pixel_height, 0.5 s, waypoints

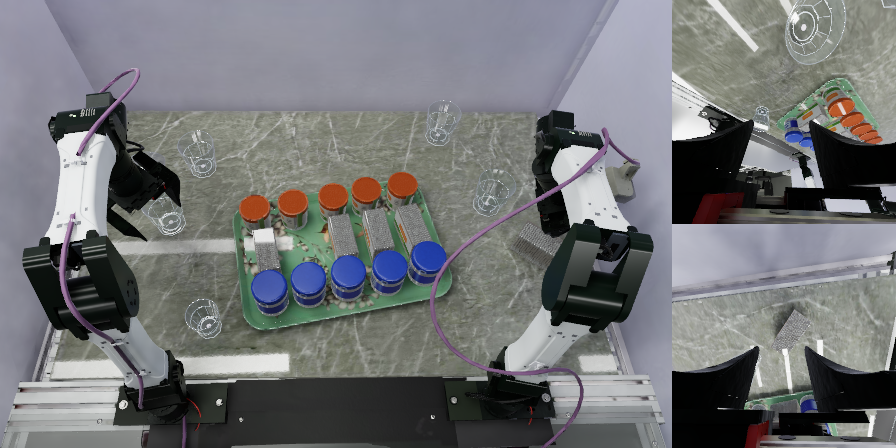R 458 819 513, 59 81 2, -7 7 -100, 72. L -324 778 478, -1 100 9, 59 -7 80, 86. Camera 962, 2 86 51, 100 -2 0

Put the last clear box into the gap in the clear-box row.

R554229120493549513499 L157217183500500500501
